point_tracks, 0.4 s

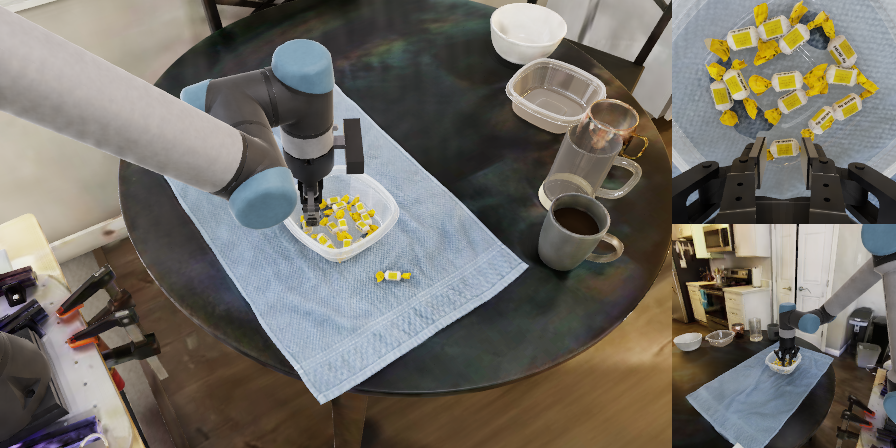R -39 -23 928, 1 62 79, 4 79 -62, 27. Camera 768, 0 -62 -79
0: (309.2, 158.5, 0.833)
1: (312.1, 199.3, 0.942)
2: (312.7, 221.1, 0.913)

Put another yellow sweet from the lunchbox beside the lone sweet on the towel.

0: (308.8, 168.3, 0.850)
1: (311.3, 207.4, 0.959)
2: (311.8, 229.0, 0.930)
